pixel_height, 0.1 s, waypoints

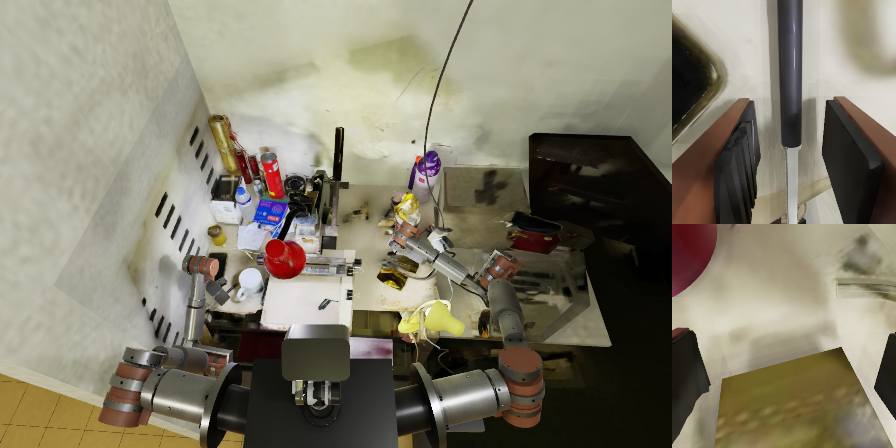R 283 1336 788, 38 82 43, 79 -4 -62, 68. L -471 1349 610, 6 100 6, 74 0 -67, 26. Camera 1373, -2 82 57, 100 2 0

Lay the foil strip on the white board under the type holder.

R415252034500502500494 L220295025500500500501
